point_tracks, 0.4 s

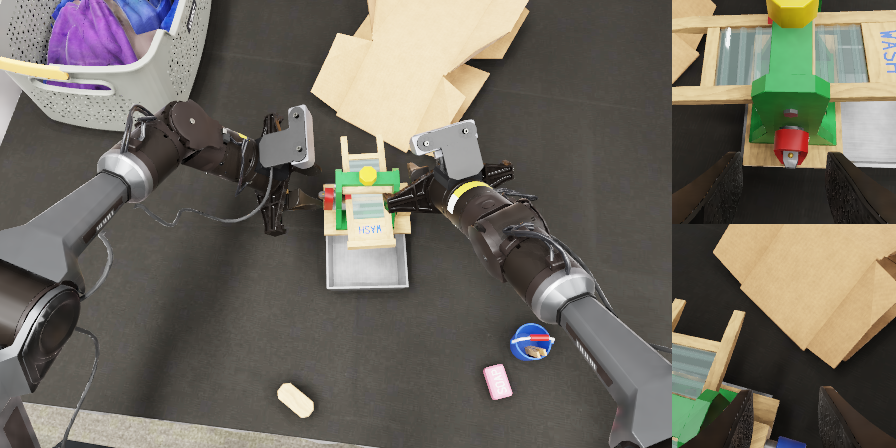R 121 -75 783, -23 -39 89, 96 -26 13, 33. L -32 -51 807, 64 22 73, 5 95 -32, 43. Camera 854, 0 -36 -93
0: (465.8, 199.9, 0.676)
1: (408.7, 172.5, 0.779)
2: (446.5, 162.6, 0.786)
10: (245.8, 161.1, 0.719)
11: (313.1, 208.7, 0.796)
12: (311.6, 165.8, 0.817)

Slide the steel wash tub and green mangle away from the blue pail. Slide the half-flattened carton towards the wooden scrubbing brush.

0: (488.2, 195.0, 0.725)
1: (425.5, 155.5, 0.814)
2: (465.6, 153.9, 0.832)
10: (279.0, 150.6, 0.658)
11: (340.5, 199.9, 0.749)
12: (320.0, 154.4, 0.776)
